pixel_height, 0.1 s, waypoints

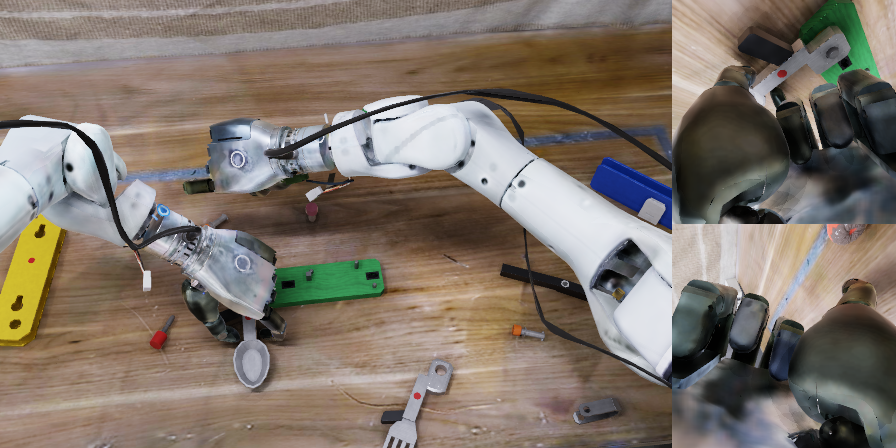R -145 787 621, -29 81 50, 95 30 6, 63, tips -17 -124 248, -16 -198 249, 5 -144 145, 30 -140 147, 46 -147 132. L -110 858 428, 1 100 0, 99 -1 11, 25, tips -45 147 233, -44 181 231, -22 150 141, 1 149 140, 15 160 128. Camera 881, 0 82 57, 100 0 0

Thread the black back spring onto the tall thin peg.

R228181094500500500502t500500500i500501500l500500500 L250334023500500499502t500501500i500499500
